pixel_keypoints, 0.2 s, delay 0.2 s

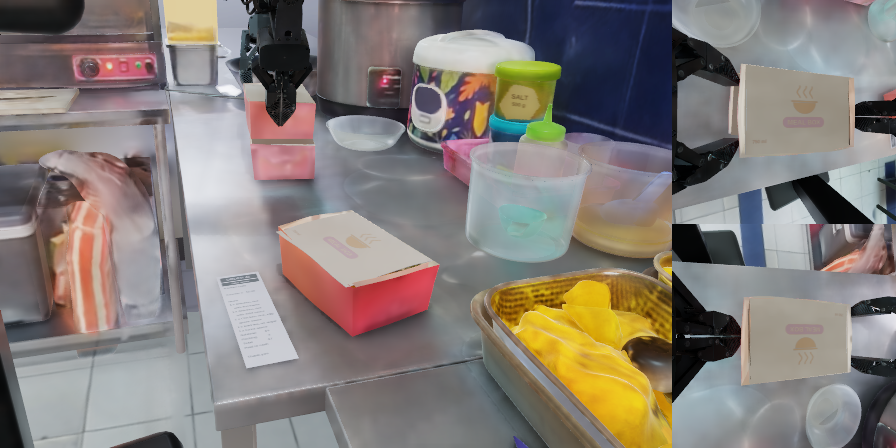R -100 -192 1049, -10 67 73, 98 -5 19, 0. L -136 -271 1239, 5 100 2, -98 5 -19, 75. Camera 399, 3 -91 -41

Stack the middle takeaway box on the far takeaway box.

R447245512440331513450331513 L434224501416308500458308498
